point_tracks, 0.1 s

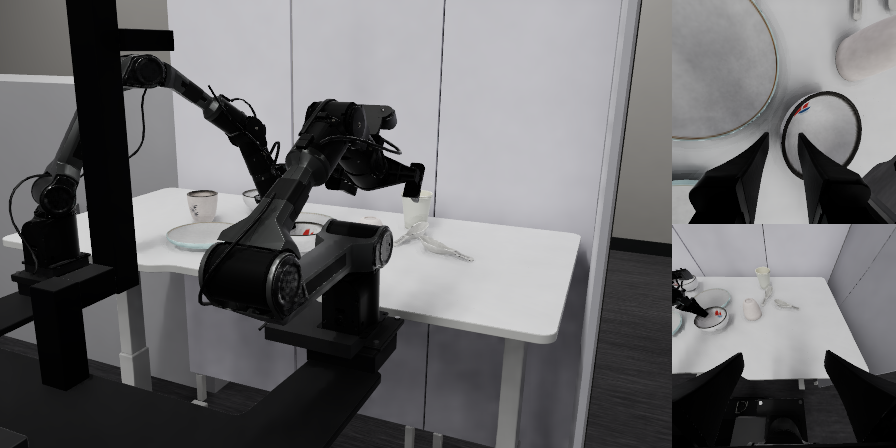R 77 -55 1007, 34 33 88, 91 12 -40, 100. L -111 2 1395, 36 92 18, 56 -5 -83, 34. Camera 426, 1 -96 -27
0: (361.1, 158.0, 0.901)
1: (349.6, 186.1, 1.030)
2: (420.5, 193.2, 0.983)
10: (265.4, 174.4, 1.373)
11: (291.9, 224.5, 1.373)
12: (280.0, 225.7, 1.417)

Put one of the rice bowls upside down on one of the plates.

10: (266.6, 175.9, 1.374)
11: (293.0, 225.8, 1.374)
12: (281.5, 227.0, 1.418)
